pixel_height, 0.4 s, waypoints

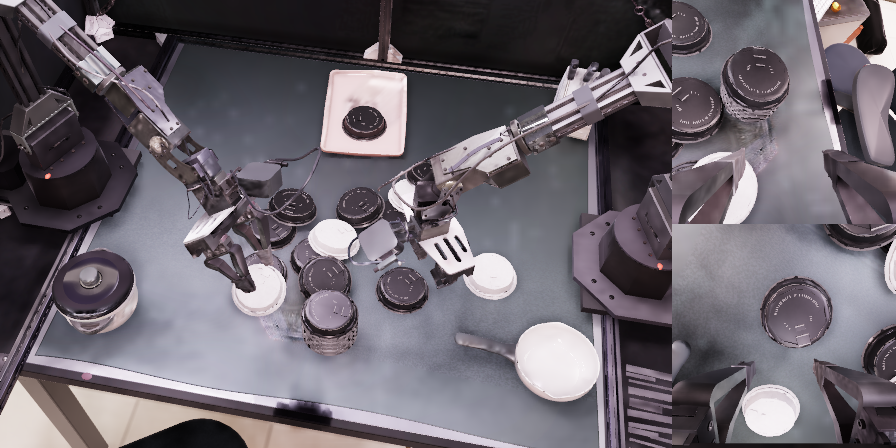R 143 925 615, -2 100 -1, -41 0 91, 54. L -110 858 568, 49 75 -44, -31 -32 -89, 54. Camera 982, 0 80 60, 100 0 0

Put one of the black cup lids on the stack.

R392288043500455500500 L258272124500500500500
